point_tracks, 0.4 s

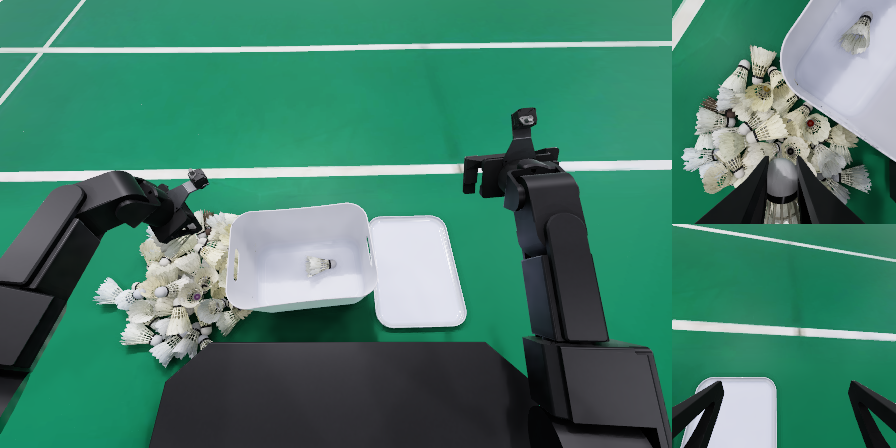R 302 -116 564, 11 -45 89, 99 -7 -15, 99. L -299 2 630, 22 27 94, 64 69 -35, 21. Base. Camera 798, 0 -50 -86
0: (524.9, 183.3, 0.457)
1: (462.8, 165.9, 0.573)
2: (530.2, 159.2, 0.555)
10: (147.9, 206.6, 0.517)
11: (198.7, 231.7, 0.623)
12: (189.5, 218.4, 0.637)
base: (0.000, 0.000, 0.000)

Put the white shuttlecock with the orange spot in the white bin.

0: (524.9, 183.4, 0.457)
1: (462.8, 165.9, 0.573)
2: (530.1, 159.2, 0.555)
10: (187.8, 211.5, 0.520)
11: (228.1, 237.4, 0.626)
12: (220.6, 222.6, 0.639)
